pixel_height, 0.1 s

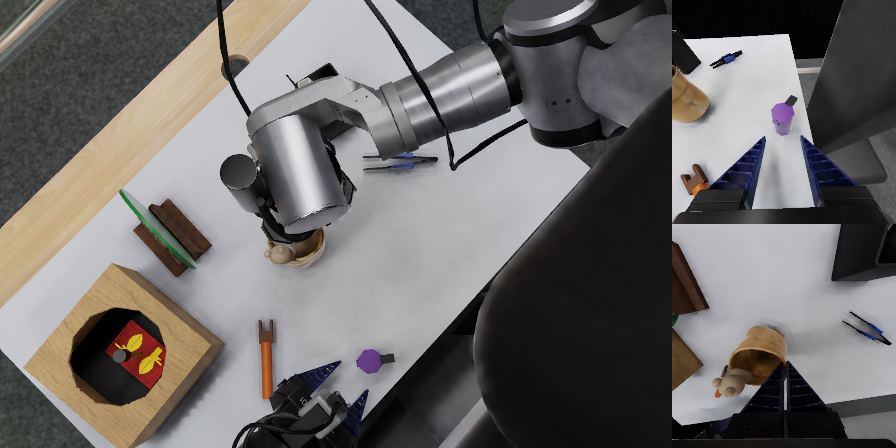R -26 913 151, 0 100 0, 82 0 58, 6. L 19 952 -62, 60 55 58, 69 0 -72, 53. Camera 995, 0 99 16, 100 0 0

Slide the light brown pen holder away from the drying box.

R320222083500474500494 L350380043500500500501
